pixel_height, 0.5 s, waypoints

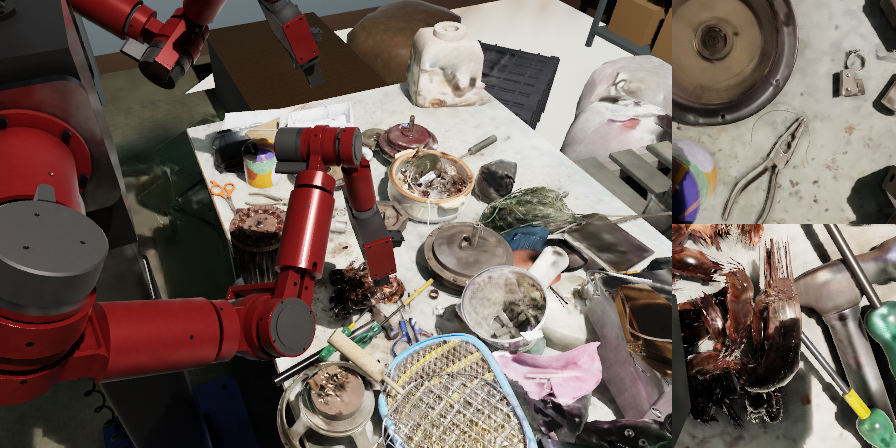R 73 711 643, 19 98 5, 22 0 -97, 45. L -58 511 999, 31 94 14, 40 0 -92, 78. Camera 849, 0 68 73, 100 0 0

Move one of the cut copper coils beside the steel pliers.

R371295051512496506500 L307070339500500500500
